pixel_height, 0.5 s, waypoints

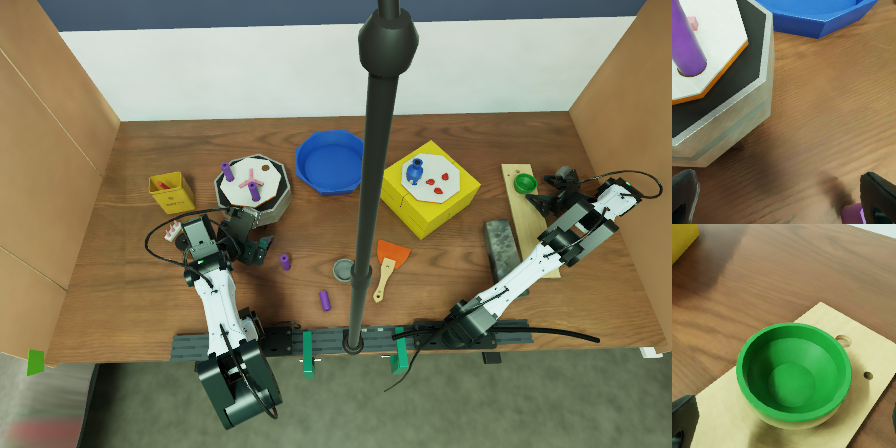R 595 937 617, -61 43 67, 74 1 67, 91. L -206 850 428, 35 61 70, 89 2 -46, 79. Camera 992, 0 88 47, 100 0 0

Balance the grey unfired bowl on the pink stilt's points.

R539189055500500500501 L292254131476506516514
